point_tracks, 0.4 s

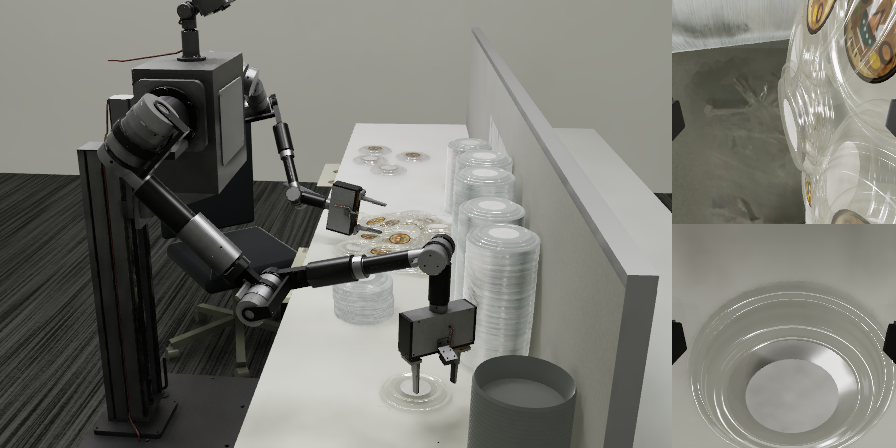R 200 320 1553, 0 94 33, -90 15 -41, 82. L 135 -18 2354, 92 26 -29, -14 92 36, 82. Camera 894, 0 -94 -34
0: (437.5, 328.6, 1.513)
1: (456.0, 376.0, 1.574)
2: (413.4, 387.6, 1.532)
10: (343.8, 208.2, 2.389)
11: (377.2, 233.3, 2.373)
12: (382.7, 202.6, 2.336)

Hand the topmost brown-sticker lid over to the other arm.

0: (438.4, 343.5, 1.517)
1: (456.2, 390.3, 1.578)
2: (413.8, 402.0, 1.536)
10: (351.4, 209.8, 2.383)
11: (385.0, 234.9, 2.366)
12: (390.5, 204.2, 2.329)
